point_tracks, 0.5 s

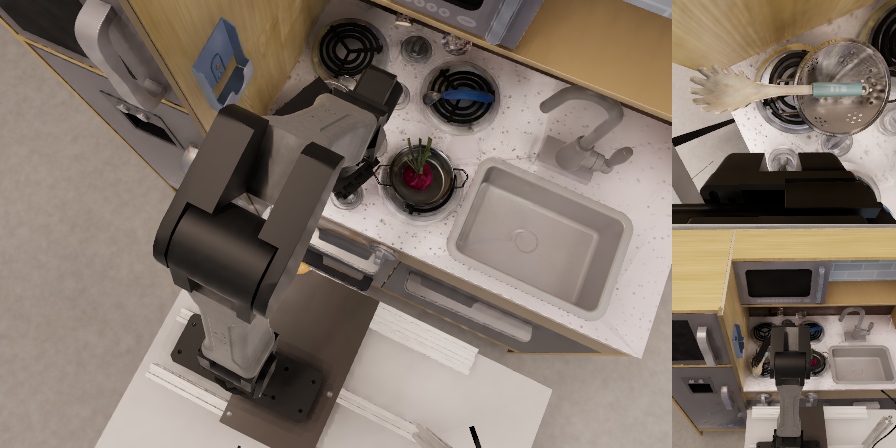R 18 -53 818, -17 7 98, 74 -66 17, 8. Camera 813, 0 -23 -97
0: (364.3, 178.3, 0.700)
1: (340.8, 195.7, 0.815)
2: (353.8, 184.3, 0.820)

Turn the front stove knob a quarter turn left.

0: (368.2, 169.6, 0.701)
1: (346.2, 195.4, 0.815)
2: (351.8, 183.1, 0.820)
